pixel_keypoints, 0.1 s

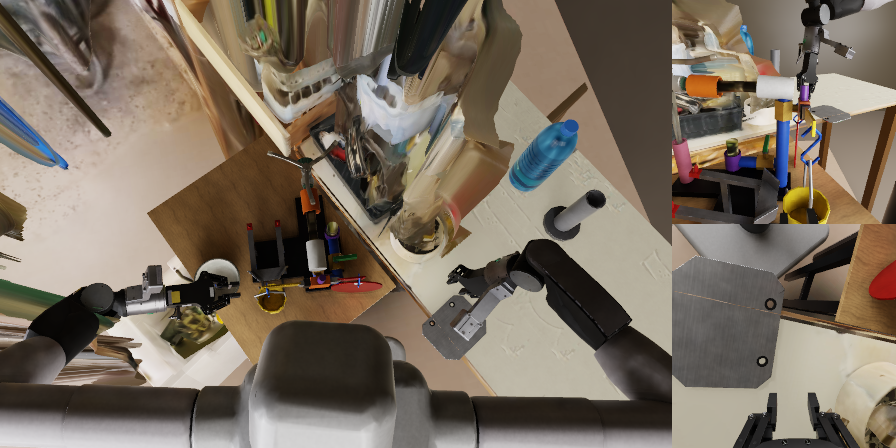R 269 136 1181, -30 23 93, -74 -67 -8, 28. L -217 140 1140, 95 -7 30, 18 92 -35, 17. Camera 1223, 1 -30 -95

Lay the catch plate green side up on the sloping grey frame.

R650598500617610497605591491 L326574488387576494383547494
